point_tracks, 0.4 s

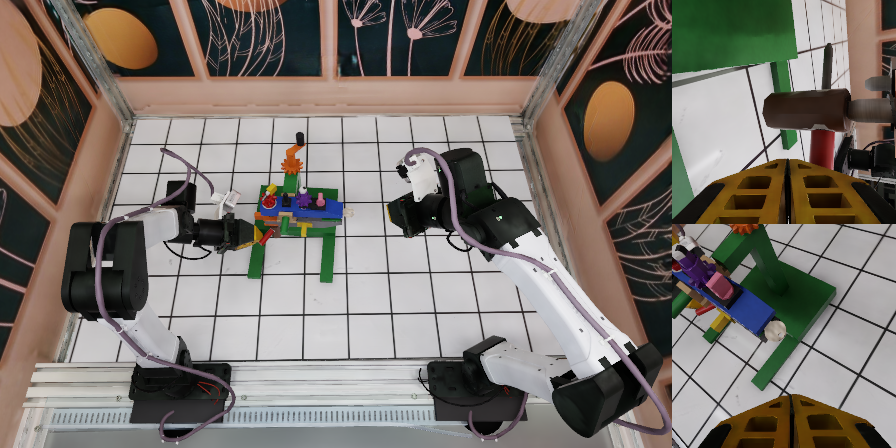R 108 -31 823, -57 -9 82, 78 -37 50, 0. L -176 29 988, 89 10 44, 45 -31 -84, 0. Camera 967, 1 -49 -87
0: (443.0, 212.0, 0.725)
1: (389.9, 209.6, 0.818)
2: (397.5, 205.8, 0.828)
10: (203.3, 232.3, 0.935)
11: (259.3, 235.8, 0.980)
12: (256.6, 238.3, 0.996)

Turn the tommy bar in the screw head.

0: (443.1, 212.1, 0.725)
1: (389.9, 209.7, 0.818)
2: (397.5, 205.8, 0.828)
10: (207.1, 239.7, 0.918)
11: (262.9, 234.3, 0.971)
12: (260.0, 237.1, 0.987)
